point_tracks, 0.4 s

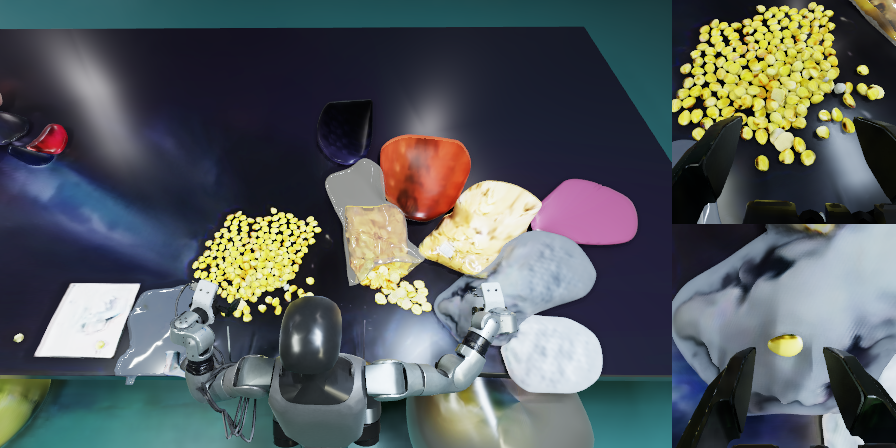R 437 255 1055, 11 6 99, 99 -4 -11, 49. L -311 199 1004, 32 -32 89, 92 32 -22, 82. Camera 1127, -1 -53 -85
0: (497.6, 318.7, 0.936)
1: (471.9, 310.7, 1.059)
2: (496.2, 310.4, 1.051)
10: (196.8, 318.6, 0.897)
11: (241.1, 301.4, 0.993)
12: (210.1, 288.4, 1.015)

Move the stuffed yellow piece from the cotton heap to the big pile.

0: (494.9, 319.9, 0.965)
1: (468.7, 312.5, 1.086)
2: (491.7, 312.3, 1.082)
